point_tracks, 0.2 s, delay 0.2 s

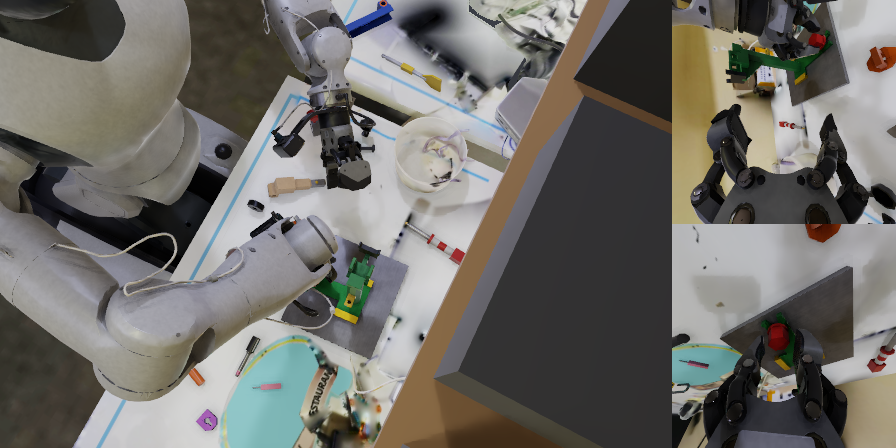R -44 105 1172, 3 26 96, 78 -61 14, 39. L 15 -66 1116, 15 98 14, -39 -7 92, 100. Camera 1199, 0 -29 -96
0: (308.6, 266.2, 1.056)
1: (301.3, 287.7, 1.168)
2: (325.5, 268.7, 1.176)
10: (334.4, 123.1, 1.099)
11: (331.8, 187.7, 1.172)
12: (357.9, 189.0, 1.061)

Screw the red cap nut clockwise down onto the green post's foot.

0: (308.2, 265.3, 1.056)
1: (308.5, 292.6, 1.164)
2: (317.1, 262.8, 1.179)
10: (334.5, 123.1, 1.100)
11: (331.9, 187.7, 1.172)
12: (357.9, 189.1, 1.062)
